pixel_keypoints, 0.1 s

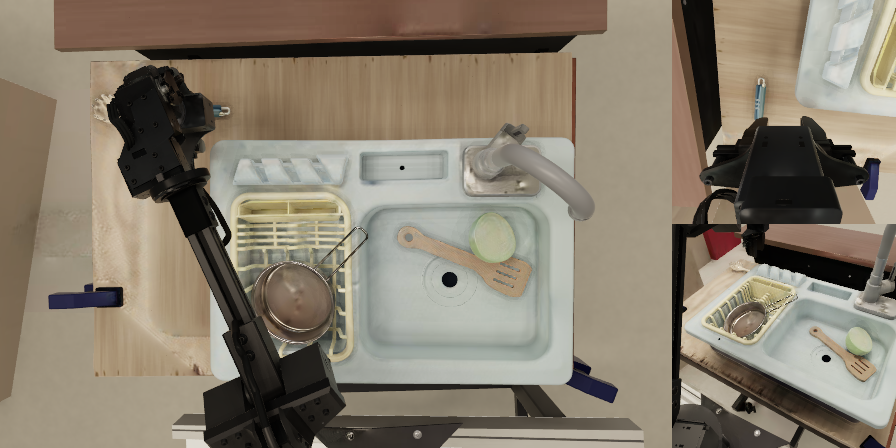R -154 -102 682, 3 -1 100, 12 99 0, 32. Camera 788, -7 3 -100

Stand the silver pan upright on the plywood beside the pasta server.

R314366440355346450365428450
